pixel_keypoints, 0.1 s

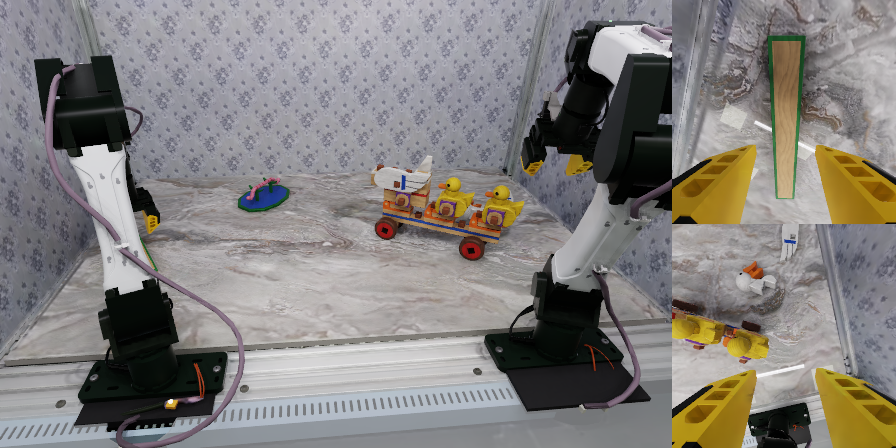R 399 -102 765, 5 62 78, 99 8 -13, 59. L -442 18 897, -4 84 55, 82 -28 50, 59. Camera 510, 0 -87 -50

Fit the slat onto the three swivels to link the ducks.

R741337500690415501739420500 L283437492316507485280522489
